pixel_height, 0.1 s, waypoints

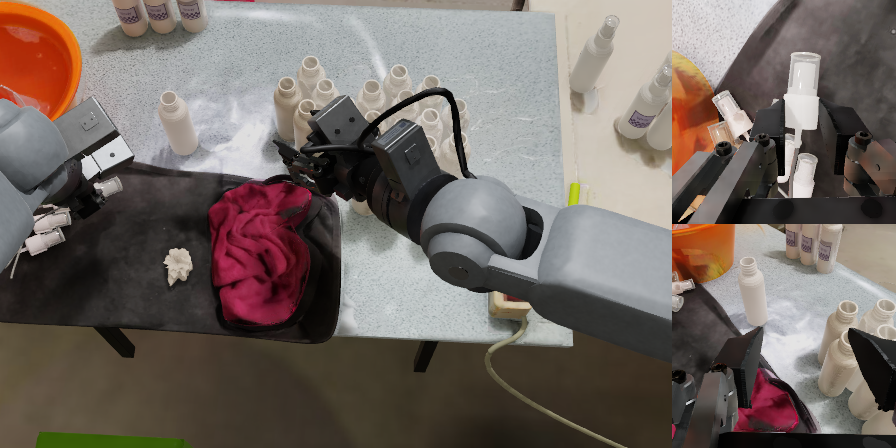R -45 856 478, -58 50 64, 74 0 67, 58. L -307 968 451, -1 95 31, 57 26 -78, 23. Camera 1041, 0 92 39, 100 0 0

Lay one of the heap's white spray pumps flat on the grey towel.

R297131184500500500501 L129205069489510483477
